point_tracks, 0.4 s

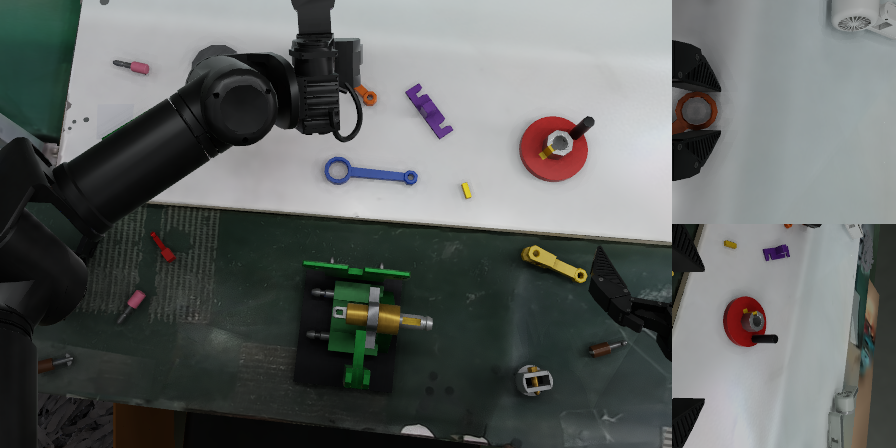R 358 13 788, -16 -66 73, 98 -19 4, 108. L -12 -242 932, -1 -34 94, 100 -2 0, 37. Camera 893, 0 -19 -98
0: (693.0, 311.8, 0.700)
1: (584.9, 245.8, 0.785)
2: (688.4, 224.9, 0.791)
10: (326.9, 60.9, 0.819)
11: (347.9, 51.6, 0.932)
12: (307.1, 52.5, 0.932)

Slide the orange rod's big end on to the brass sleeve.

10: (323.2, 53.0, 0.786)
11: (334.3, 45.3, 0.899)
12: (319.6, 46.0, 0.900)
